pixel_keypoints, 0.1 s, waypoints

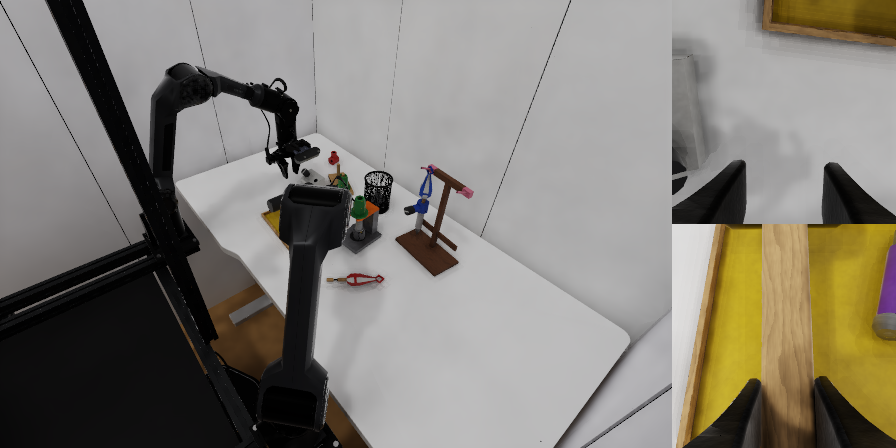R -93 1 967, -43 19 88, 79 -40 47, 22. L -142 -161 1105, -1 72 69, -77 43 -47, 31. Camera 696, 0 -75 -67

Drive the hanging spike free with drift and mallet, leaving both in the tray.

R483494511464510516470505505 L452372500448428500461419500
